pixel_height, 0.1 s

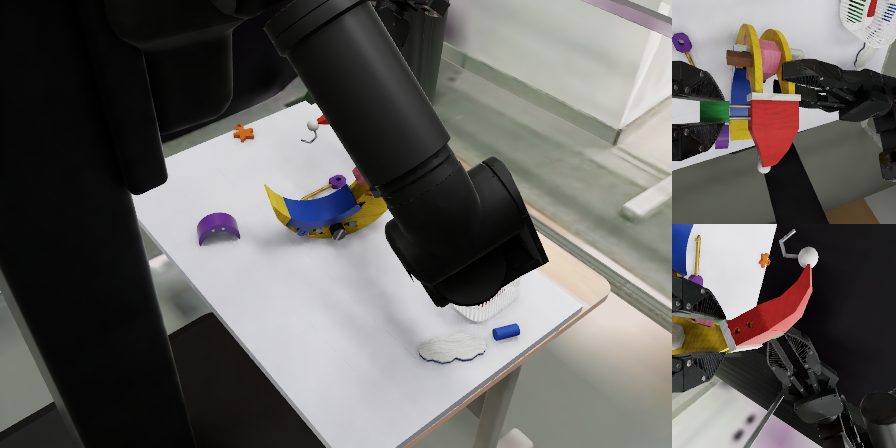R 84 709 964, -23 15 96, 85 -44 27, 34. L 34 665 1049, -39 68 -63, -74 -63 -23, 24. Camera 898, 0 68 73, 100 0 0

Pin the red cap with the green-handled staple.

R384146189500500500466 L356099233500500500476
